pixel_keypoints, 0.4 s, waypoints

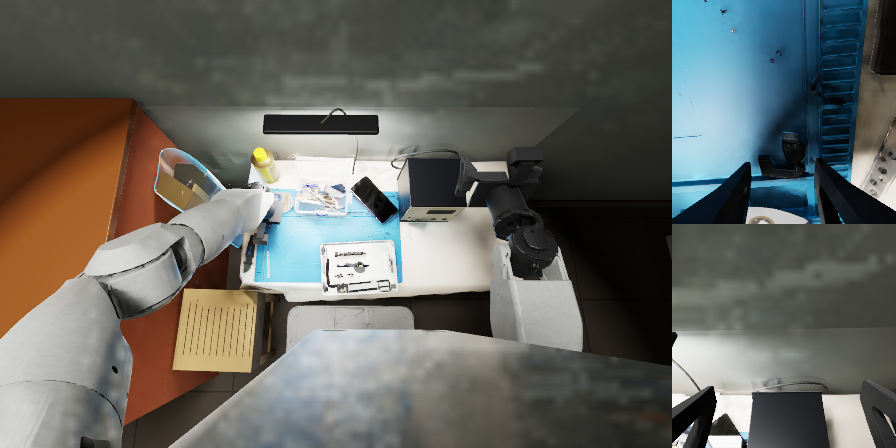R 294 -122 643, -2 -80 60, 100 -1 2, 89. L -214 -18 1096, 0 26 97, -99 -10 2, 40. Base. Head 0 75. Camera 1072, 0 -26 -97

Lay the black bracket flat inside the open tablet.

R670479502623406501678406501 L429475505426490504447494504 B500500500
